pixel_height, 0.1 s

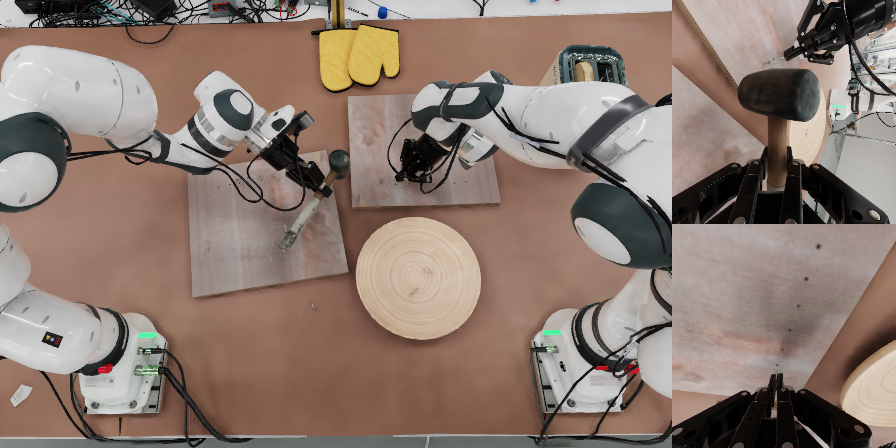R 138 977 499, -47 87 -14, 28 0 -96, 6. L -56 911 428, 67 59 -44, 48 -81 -34, 26. Camera 1034, -3 93 35, 100 3 0

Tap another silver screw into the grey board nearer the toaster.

R400177052500500500494 L324192123500500500475
